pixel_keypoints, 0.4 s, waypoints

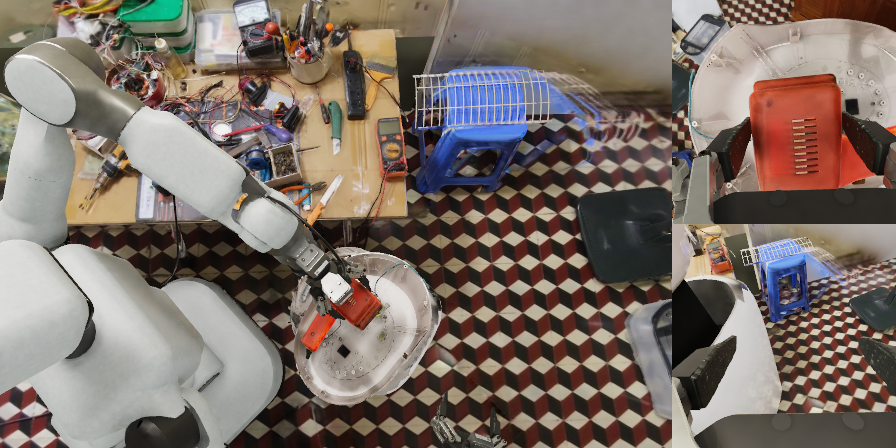R 278 367 949, 24 -64 73, 95 31 -4, 100. L 41 162 930, 50 56 66, -68 73 -9, 74. Camera 1290, 0 -23 -97

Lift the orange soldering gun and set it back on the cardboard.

L498627498519682496537653492
